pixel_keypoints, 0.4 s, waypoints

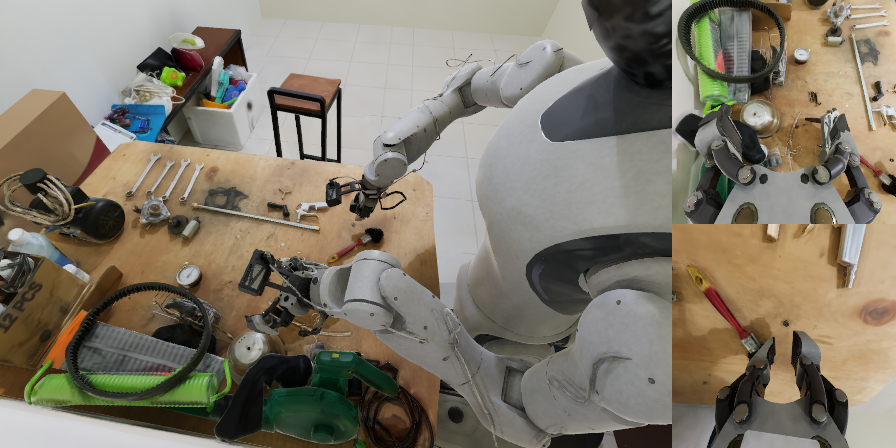R 66 -25 942, -26 57 78, -2 -81 59, 22. L -141 137 616, -80 16 57, 24 -80 55, 120. Camera 812, 0 -57 -82

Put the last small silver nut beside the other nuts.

R539449500525497499524476504 L475601500442556503414658498
